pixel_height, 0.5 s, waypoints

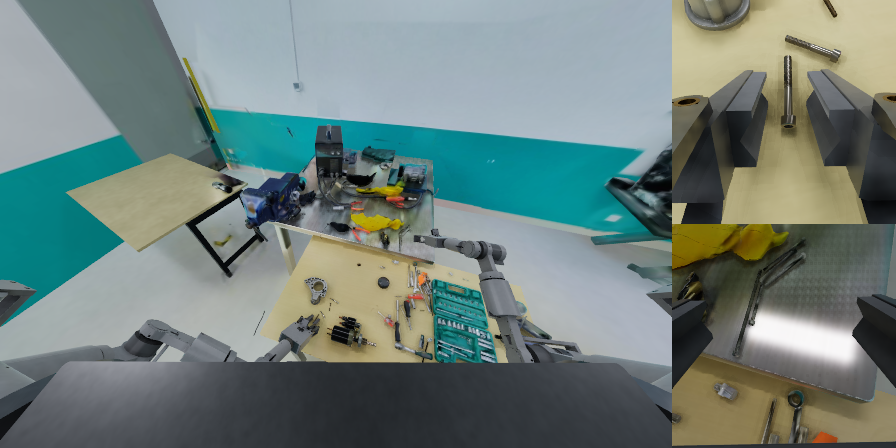R 445 736 638, 0 67 74, 100 2 -1, 74. L -110 939 307, 34 71 62, 88 0 -48, 23. Base. Camera 959, -1 71 71, 100 1 0

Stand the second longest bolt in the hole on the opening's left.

R423237223 L314320018500500500499 B500500500
